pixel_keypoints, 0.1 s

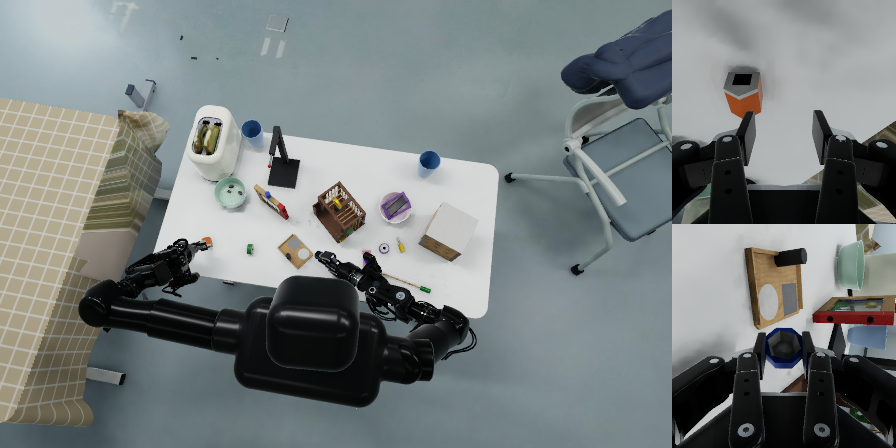R -54 114 1416, -70 -37 61, -29 -63 -72, 32. L -495 76 1419, -10 -14 99, -97 25 -6, 46. Camera 1444, -1 -28 -96

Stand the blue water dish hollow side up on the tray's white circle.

R503569496480554494479541505 L348544500347537500368528500
